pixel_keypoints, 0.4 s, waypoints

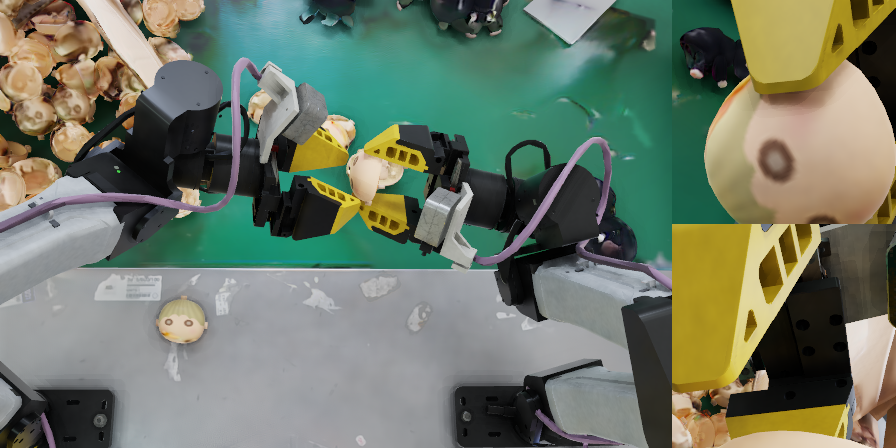R 33 -49 693, -98 -20 -9, 22 -84 -49, 51. L 6 -44 701, 95 11 28, 14 67 -73, 75. Camera 849, 6 -28 -96

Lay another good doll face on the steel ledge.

R647464500526467497541387505 L413403492539471489523376491
